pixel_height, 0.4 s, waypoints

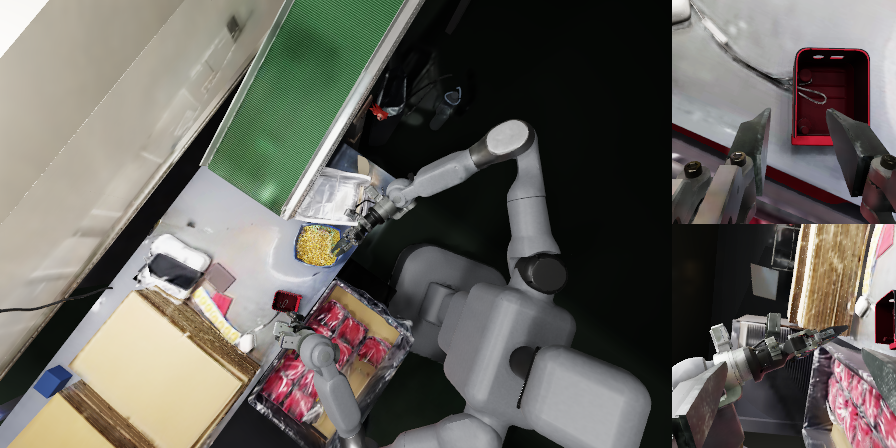R -9 1085 -27, -74 -1 -67, -16 97 16, 88. L -182 1199 -261, -44 89 11, 24 -1 97, 37. Camera 1322, 0 100 6, 100 0 0

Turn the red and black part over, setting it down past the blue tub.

R330260232485497501500 L286316095498497494499
